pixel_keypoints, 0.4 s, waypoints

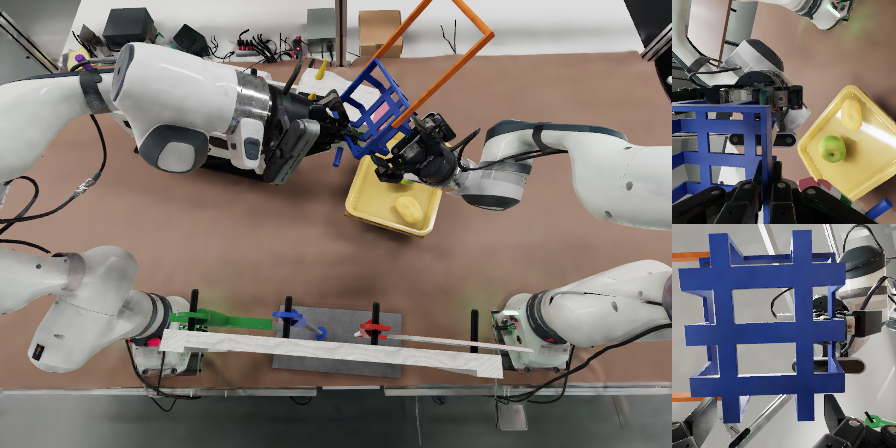R 94 -138 560, -68 -12 -73, -65 56 52, 84. L 25 -160 605, 78 4 62, -53 57 63, 4. Camera 1040, -2 -35 -94

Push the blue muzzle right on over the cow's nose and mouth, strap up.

R592407499581347500536410500 L457345500511374497517362503
